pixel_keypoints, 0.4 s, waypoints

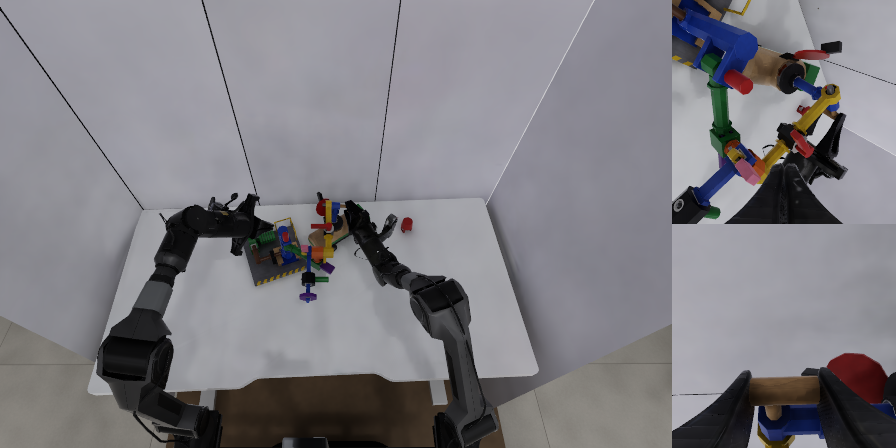R 39 -43 1095, -44 -77 45, -7 53 84, 34. L -167 4 926, 57 3 82, 33 -92 -20, 0. Camera 1071, -1 -56 -83

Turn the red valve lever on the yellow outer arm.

R534529509514474511512487504 L392501499433497499430508499
